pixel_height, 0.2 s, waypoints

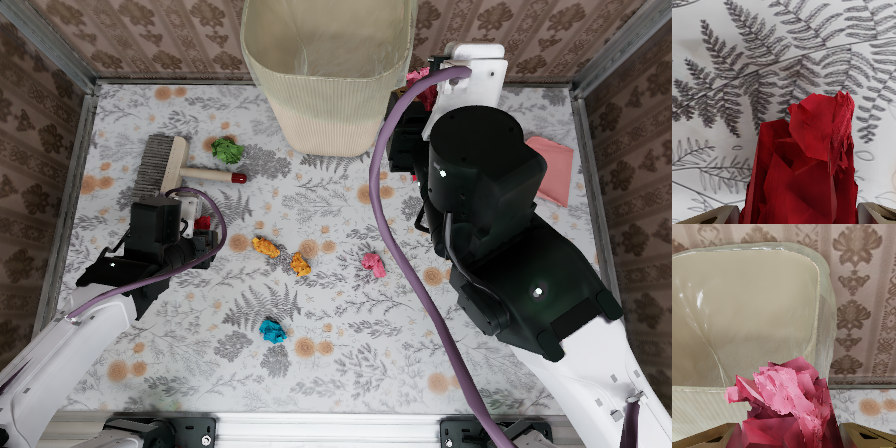R 96 358 240, -7 33 94, 100 5 6, 34. L -274 698 153, 0 90 44, 100 3 -5, 37. Camera 750, 0 97 25, 100 0 0

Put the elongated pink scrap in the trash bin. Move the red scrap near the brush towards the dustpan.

R397042409513489495466 L210239030506512497463
